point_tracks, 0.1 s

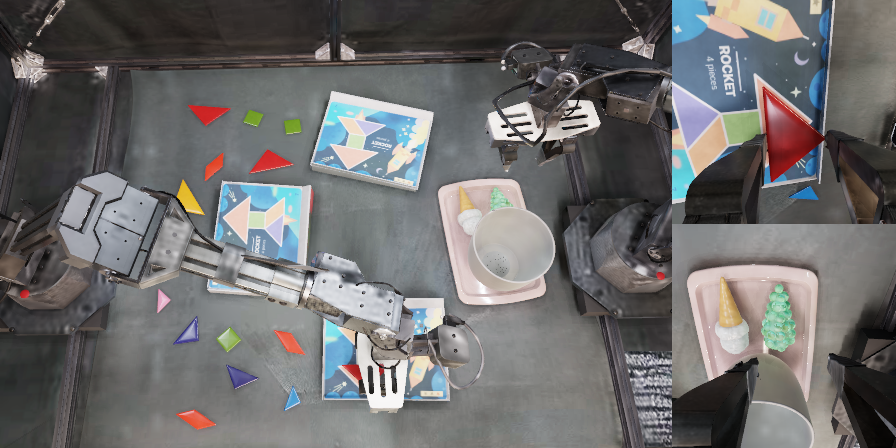R 291 -99 874, 2 39 92, 99 -11 3, 45. L 54 223 832, 0 54 84, 4 84 -54, 40. Camera 918, 0 -37 -93
0: (549.4, 116.4, 0.763)
1: (503.0, 162.4, 0.873)
2: (544.2, 157.8, 0.875)
10: (377.2, 346.1, 0.732)
11: (374.1, 395.7, 0.816)
12: (371.2, 355.6, 0.849)

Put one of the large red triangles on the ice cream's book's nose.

0: (549.2, 116.3, 0.763)
1: (502.9, 162.4, 0.873)
2: (544.4, 157.7, 0.875)
10: (376.5, 349.7, 0.747)
11: (371.6, 394.0, 0.835)
12: (369.3, 361.5, 0.861)
